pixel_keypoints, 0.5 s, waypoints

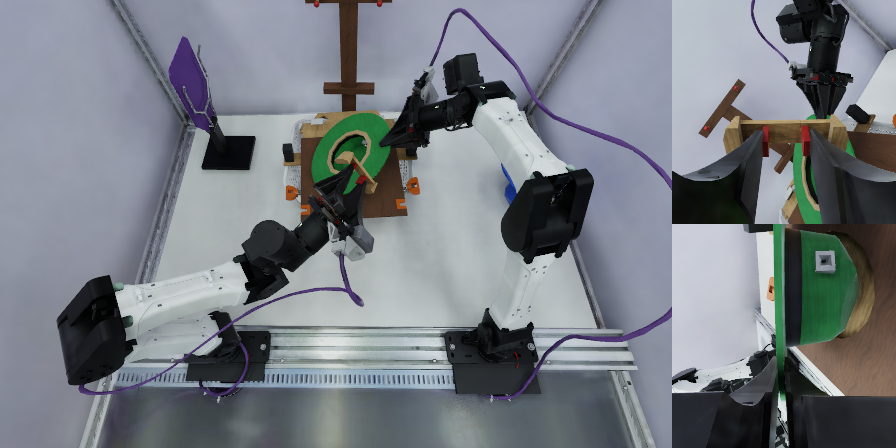R 116 -190 775, -82 6 58, 56 36 75, 4. L 36 -81 612, 73 -69 -3, 59 60 54, 36. Camera 842, -4 -47 -88

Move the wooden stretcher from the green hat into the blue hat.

R601361500545369484556390517 L472501500523439484517428516
